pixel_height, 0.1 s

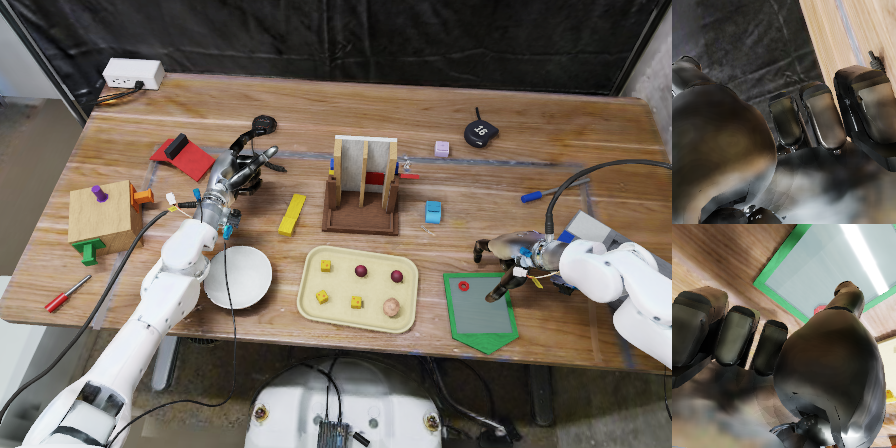R 308 855 384, -26 95 -17, 1 -18 -98, 79, tips -6 -114 247, -7 -208 248, 13 -139 144, 30 -147 139, 45 -146 122. L -134 742 632, 89 -16 43, -30 49 82, 95, tips -53 107 239, -57 218 239, -17 145 149, 0 151 138, 18 158 128. Camera 900, 0 86 52, 100 0 0

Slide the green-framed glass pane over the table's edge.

R488281038500500500499i500500500
